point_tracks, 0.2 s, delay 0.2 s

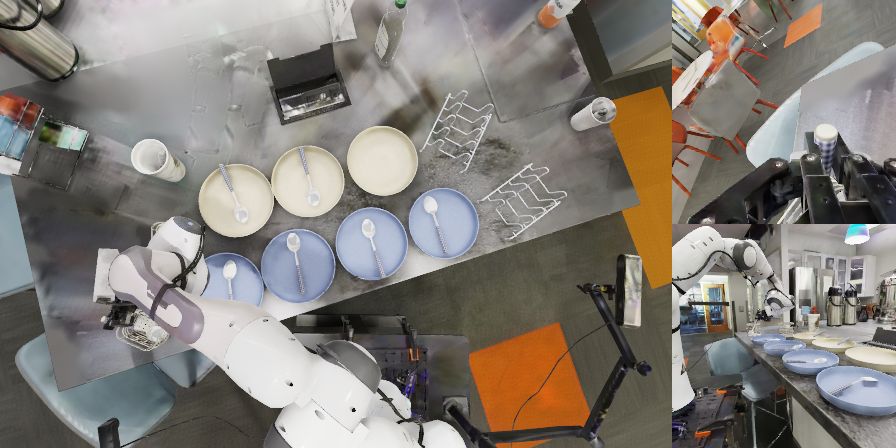R -551 240 808, -68 69 25, -40 -63 66, 15. Camera 988, 6 -9 -99
0: (136.5, 290.6, 0.778)
1: (110.0, 328.2, 0.796)
2: (110.7, 316.3, 0.819)

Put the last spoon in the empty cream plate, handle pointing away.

0: (136.9, 291.1, 0.778)
1: (110.7, 326.2, 0.801)
2: (111.1, 319.2, 0.815)
